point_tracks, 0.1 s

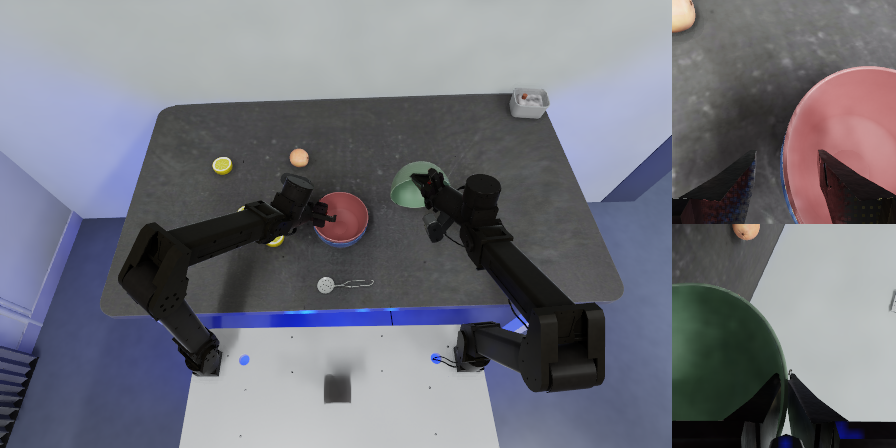R 184 -107 854, -56 -55 62, -37 -50 -78, 4. L -59 -42 973, 31 -17 93, 93 24 -27, 37. Camera 920, -2 -51 -86
0: (455.1, 204.6, 0.780)
1: (416.6, 180.9, 0.863)
2: (414.5, 174.6, 0.844)
10: (294.8, 215.1, 0.860)
11: (323.6, 210.7, 0.965)
12: (303.9, 205.7, 0.980)

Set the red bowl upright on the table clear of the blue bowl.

0: (455.1, 204.6, 0.780)
1: (416.4, 180.4, 0.862)
2: (414.7, 175.2, 0.846)
10: (295.8, 215.4, 0.868)
11: (324.3, 210.6, 0.972)
12: (304.9, 205.8, 0.987)
